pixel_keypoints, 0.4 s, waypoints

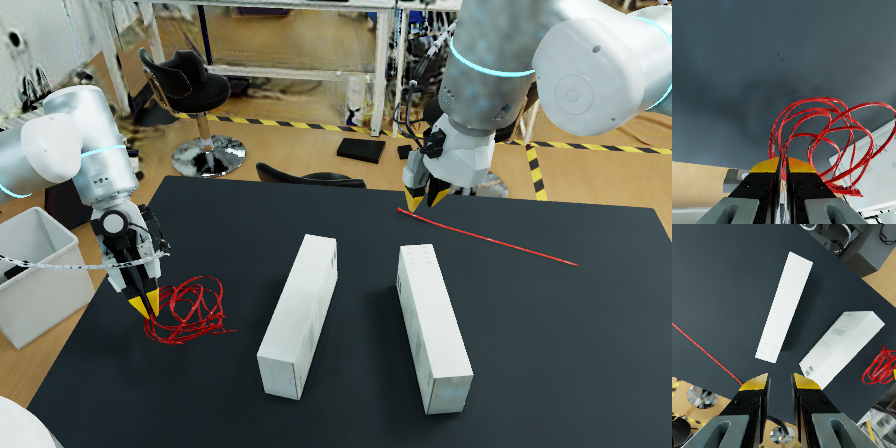R 137 -33 812, -8 66 74, -91 26 -33, 25. L -320 151 887, 32 94 11, 92 -34 22, 4. Camera 792, 0 -74 -67

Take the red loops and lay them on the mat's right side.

R602384499596467499574477500 L338465487361564491351569494
